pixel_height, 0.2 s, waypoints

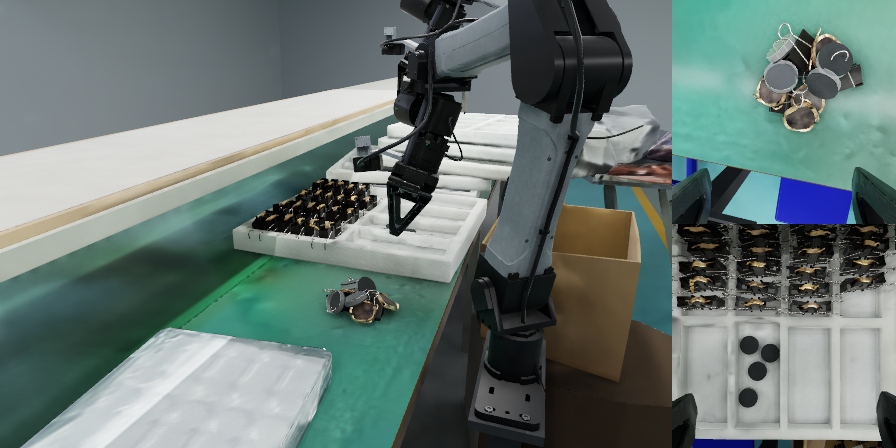R 152 96 1135, -41 89 18, 37 -1 93, 98. L 96 254 766, -32 94 -7, 21 14 97, 78. Camera 411, 0 32 95, 100 1 0

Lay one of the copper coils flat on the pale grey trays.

L402232135499493502499
